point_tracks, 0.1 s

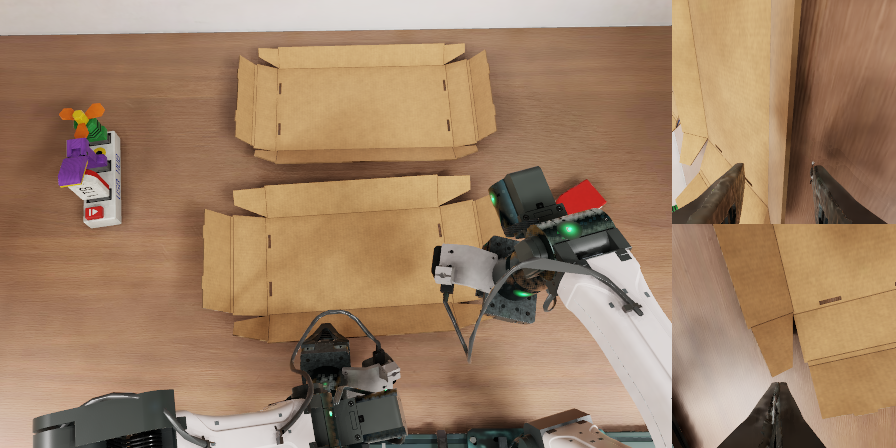R 211 98 769, -12 33 94, 21 -91 35, 0. L -14 178 839, -2 -45 90, 7 89 45, 39. Camera 886, -1 -35 -94
0: (523.8, 272.9, 0.657)
1: (485.3, 301.0, 0.766)
2: (486.9, 287.4, 0.773)
10: (326.9, 397.3, 0.732)
11: (328.2, 355.4, 0.853)
12: (325.3, 324.7, 0.826)

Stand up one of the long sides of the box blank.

0: (524.1, 272.9, 0.657)
1: (485.5, 301.1, 0.766)
2: (487.1, 287.4, 0.773)
10: (319.3, 396.0, 0.742)
11: (318.8, 354.2, 0.863)
12: (316.9, 324.5, 0.836)
